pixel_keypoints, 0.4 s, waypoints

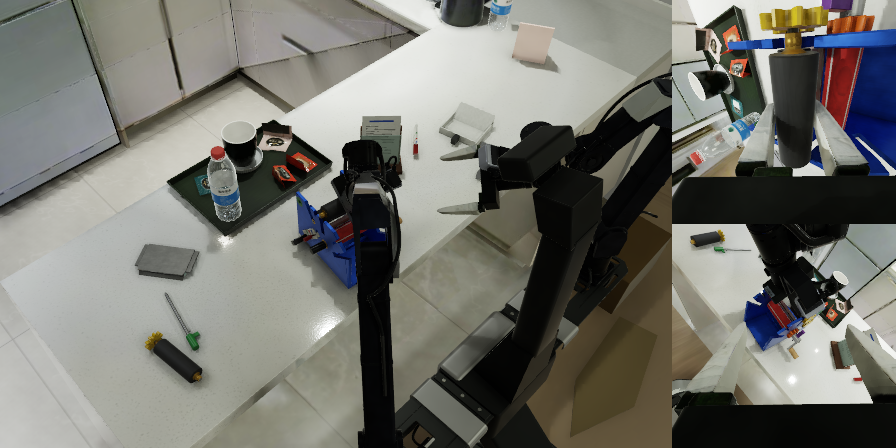R 210 -77 1216, -93 9 37, 3 -95 31, 98. L 21 -46 1362, -19 9 98, 47 88 1, 36. Camera 1148, 0 -66 -75

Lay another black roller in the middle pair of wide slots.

R671429500609485499607397501 L523467509515490508506465508
